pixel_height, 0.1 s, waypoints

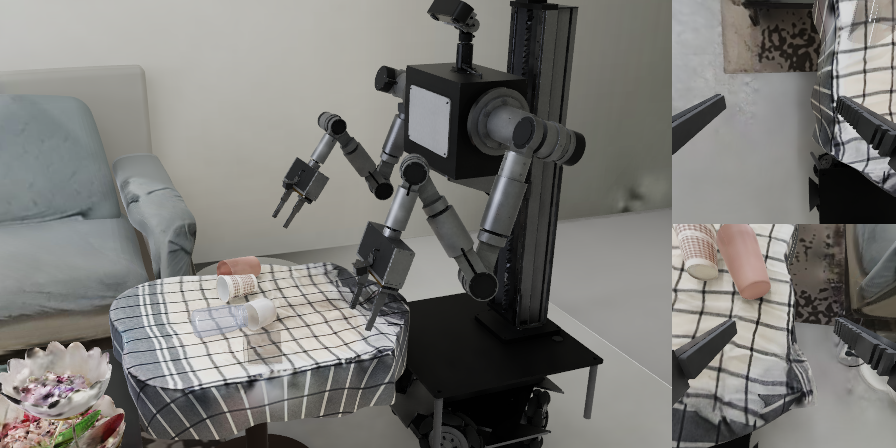R -157 740 2073, -52 82 -22, -42 -2 91, 82. L 52 706 1403, -33 94 -9, -30 -1 96, 92. Camera 880, 0 34 94, 100 0 0

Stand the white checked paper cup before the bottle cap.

R278223136502499497499 L360314173501500500500
